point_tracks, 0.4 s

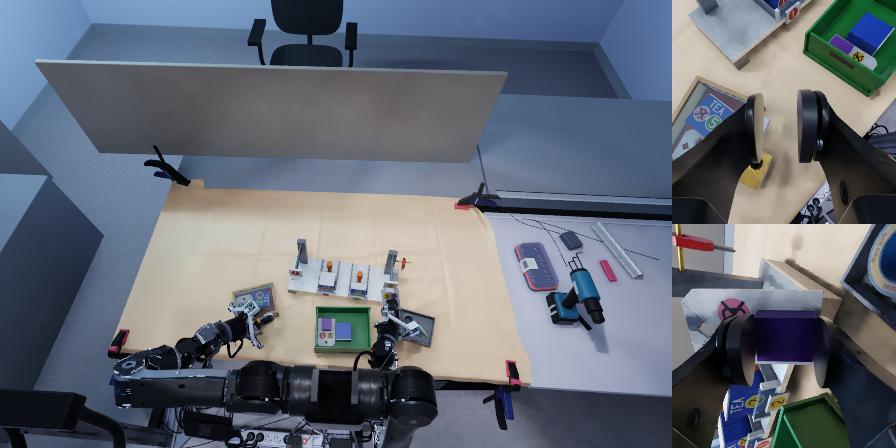R 188 274 1248, 28 -51 81, 16 86 48, 38. L -205 272 1127, 65 -16 74, 64 65 -42, 22. Camera 1255, 1 -55 -83
0: (386.6, 334.0, 1.150)
1: (392.2, 300.3, 1.234)
2: (393.7, 313.4, 1.262)
10: (232.9, 330.0, 1.038)
11: (271.3, 320.6, 1.118)
12: (263.5, 310.2, 1.135)

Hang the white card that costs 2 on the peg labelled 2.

0: (387.4, 335.9, 1.127)
1: (392.9, 302.4, 1.212)
2: (394.3, 313.1, 1.236)
10: (233.0, 330.0, 1.038)
11: (271.4, 320.6, 1.118)
12: (263.5, 310.0, 1.135)
